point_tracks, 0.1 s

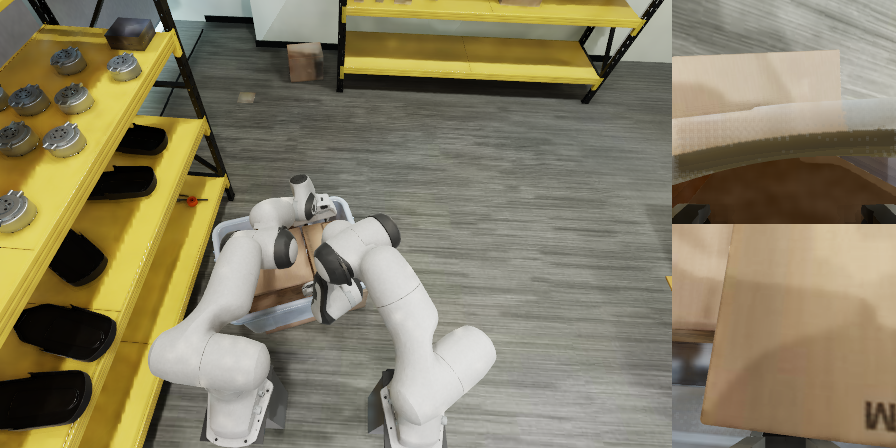R -35 250 1417, -9 40 91, 93 -28 22, 0. L -86 -2 1582, 20 60 78, 96 -26 -4, 75. Camera 1559, 2 -55 -84
0: (329.5, 279.4, 1.307)
1: (324.7, 288.0, 1.415)
2: (329.5, 286.4, 1.419)
10: (309.6, 206.1, 1.489)
11: (326.9, 220.6, 1.580)
12: (306.1, 226.3, 1.584)

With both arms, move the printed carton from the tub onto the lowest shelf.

0: (329.9, 277.4, 1.312)
1: (325.2, 285.2, 1.421)
2: (330.0, 283.6, 1.425)
10: (309.4, 209.1, 1.499)
11: (327.5, 223.7, 1.586)
12: (306.3, 229.2, 1.594)
